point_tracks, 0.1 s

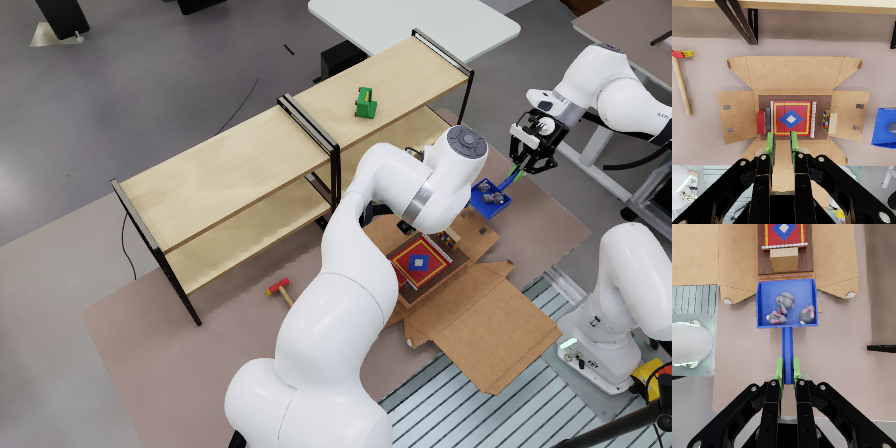R 455 -124 1271, -43 74 52, -62 -66 43, 15. L 173 5 1104, -11 39 91, 76 -56 33, 24. Camera 1150, 0 -54 -84
0: (545.5, 136.0, 1.208)
1: (520.5, 179.6, 1.263)
2: (509.8, 171.0, 1.278)
10: (429.4, 203.2, 0.994)
11: (421.2, 221.0, 1.111)
12: (407.1, 232.0, 1.096)

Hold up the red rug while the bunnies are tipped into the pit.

0: (545.5, 136.0, 1.208)
1: (518.2, 177.7, 1.266)
2: (512.1, 172.8, 1.275)
10: (436.0, 203.1, 1.021)
11: (427.0, 223.6, 1.136)
12: (413.3, 234.0, 1.120)
